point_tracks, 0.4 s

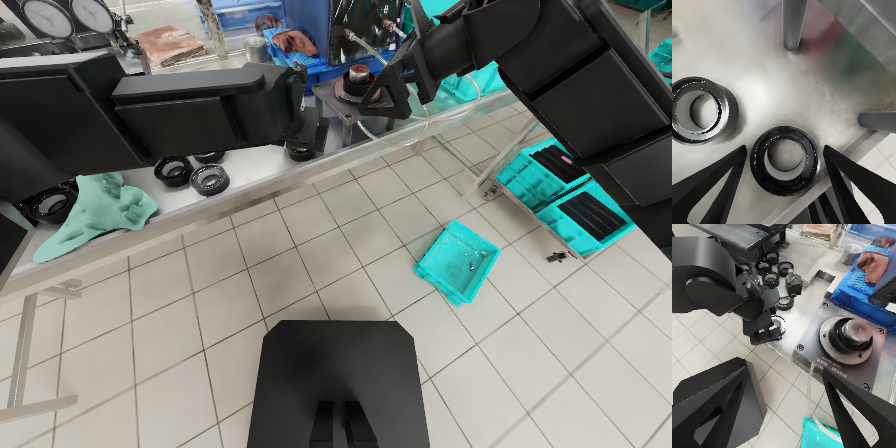R 63 -209 338, -68 5 73, 43 -78 45, 85. L -77 -176 469, 8 9 99, 98 19 -10, 85. Base. Camera 343, 2 -49 -87
0: (458.5, 42.7, 0.251)
1: (363.4, 111.1, 0.315)
2: (386.2, 77.6, 0.362)
10: (283.4, 111.0, 0.350)
11: (324.4, 147.9, 0.464)
12: (278.7, 140.8, 0.474)
base: (0.000, 0.000, 0.000)

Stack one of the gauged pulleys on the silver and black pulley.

0: (458.5, 42.8, 0.251)
1: (363.4, 111.3, 0.315)
2: (386.4, 77.6, 0.362)
10: (282.7, 111.4, 0.351)
11: (324.1, 148.0, 0.465)
12: (277.2, 140.7, 0.475)
